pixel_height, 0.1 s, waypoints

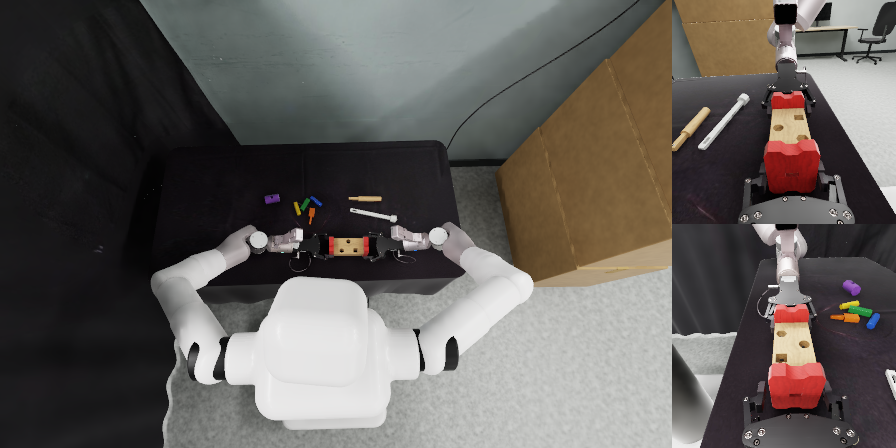R 126 1145 331, -93 37 -1, -1 -1 100, 70. L -15 1147 332, 97 26 2, 1 1 -100, 60. Camera 1189, 1 94 35, 100 -1 0

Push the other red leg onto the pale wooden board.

R372246054500501500501 L329247042500500500460
